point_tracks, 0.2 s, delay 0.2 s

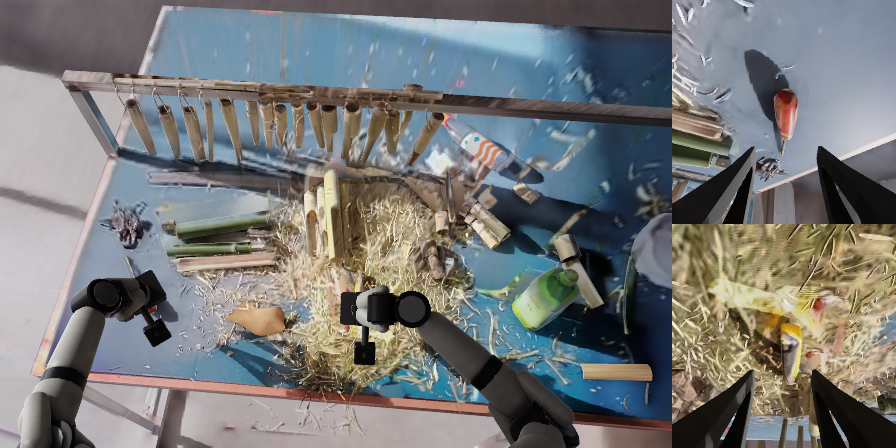R 62 186 1192, 3 17 99, -100 -3 3, 46. L -422 163 1195, -19 21 96, -83 48 -27, 49. Camera 1220, 0 -49 -87
0: (366.2, 308.8, 1.073)
1: (379.7, 310.0, 1.191)
2: (349.4, 309.0, 1.193)
10: (133.6, 294.0, 1.080)
11: (127.6, 307.3, 1.186)
12: (157.0, 290.8, 1.205)

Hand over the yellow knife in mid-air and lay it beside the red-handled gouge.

0: (362.7, 306.3, 1.124)
1: (375.9, 307.7, 1.242)
2: (346.6, 306.5, 1.243)
10: (133.6, 294.1, 1.080)
11: (127.5, 307.4, 1.186)
12: (157.3, 290.7, 1.205)
